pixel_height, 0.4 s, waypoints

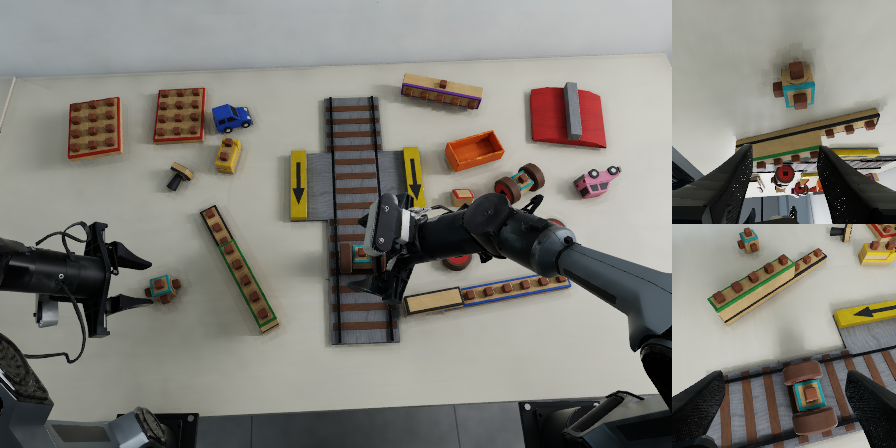R 37 704 289, -70 70 13, 17 -1 99, 100. L -301 725 248, 54 82 17, -17 -9 98, 55. Camera 827, 0 90 43, 100 0 0

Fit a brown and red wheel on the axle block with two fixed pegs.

L136282083496485479501
